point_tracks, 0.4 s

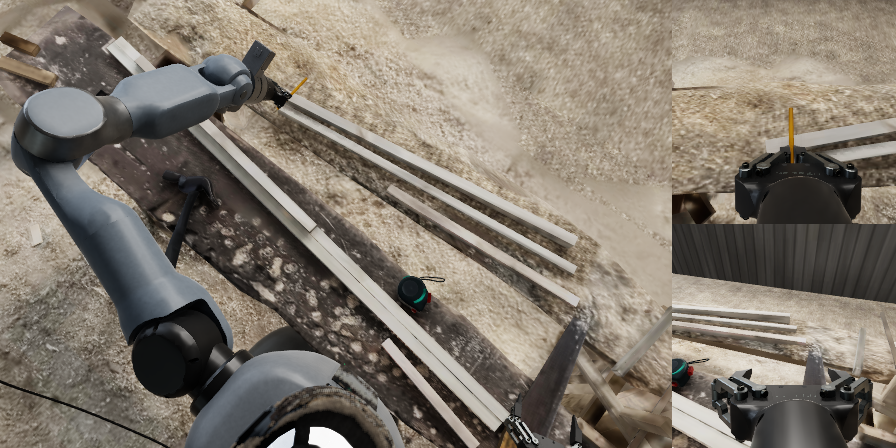R 408 348 970, 33 -60 73, 92 37 -12, 103. L -117 -319 1241, 32 -14 94, 77 61 -17, 7. Camera 1211, 0 -25 -97
0: (544.4, 462.1, 0.883)
1: (515.7, 390.6, 0.977)
2: (577.5, 416.7, 0.962)
10: (266.9, 90.0, 1.129)
11: (292.9, 98.5, 1.238)
12: (284.8, 92.3, 1.243)

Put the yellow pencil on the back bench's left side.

10: (253.9, 73.1, 1.150)
11: (276.8, 79.6, 1.262)
12: (270.2, 76.0, 1.265)
